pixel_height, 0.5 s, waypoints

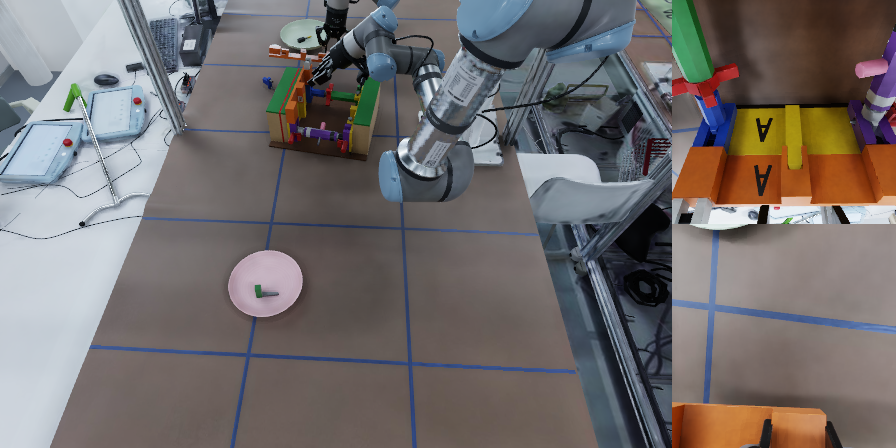R -21 906 1434, -14 99 -8, 99 15 3, 41. L -76 826 1168, -69 71 16, -22 1 -98, 50. Camera 1026, 0 82 58, 100 0 0

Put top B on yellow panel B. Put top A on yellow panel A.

R332047154476480519460 L317078207507497494490
